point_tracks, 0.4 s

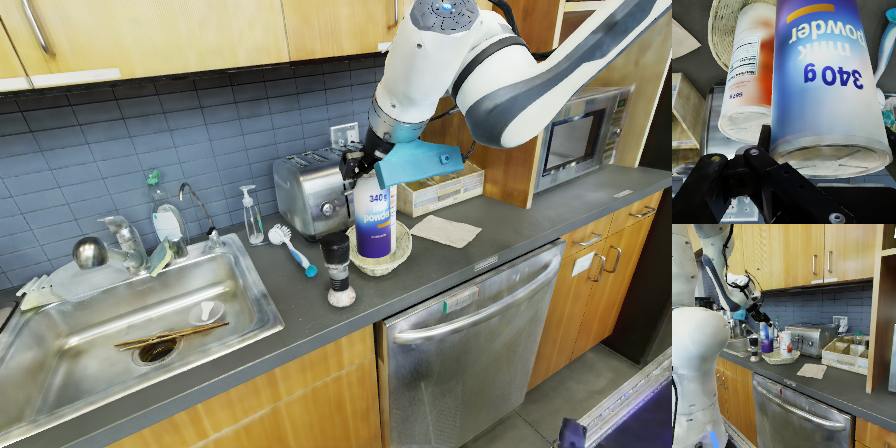R 68 -88 653, -14 41 90, -94 23 -25, 75. Camera 450, -10 -89 -44
0: (386.4, 142.4, 0.545)
1: (391.0, 175.8, 0.665)
2: (347.7, 185.1, 0.641)

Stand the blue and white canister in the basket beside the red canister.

0: (388.2, 154.1, 0.579)
1: (383.9, 185.8, 0.694)
2: (360.2, 191.0, 0.680)
